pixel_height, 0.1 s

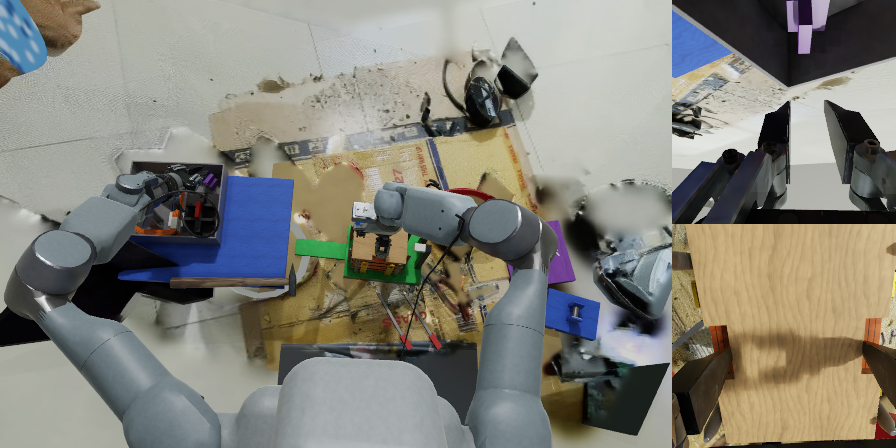R 142 1374 424, -1 100 1, 11 -1 99, 84. L -336 1271 589, 37 71 60, -85 0 53, 22. Camera 1518, 1 95 33, 100 -1 0

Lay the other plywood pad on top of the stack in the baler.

R380241144500500500465 L204170247
